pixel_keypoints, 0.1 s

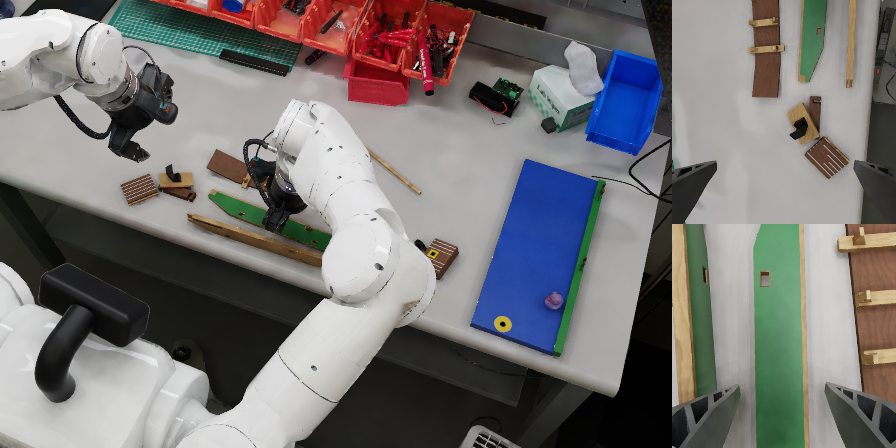R -97 -14 1333, -23 40 89, 40 -79 46, 51. L -302 -157 1193, 11 25 96, -35 91 -20, 83. Camera 1181, 0 -51 -86

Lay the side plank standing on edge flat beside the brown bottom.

R459451508440514508454473506 L292314500
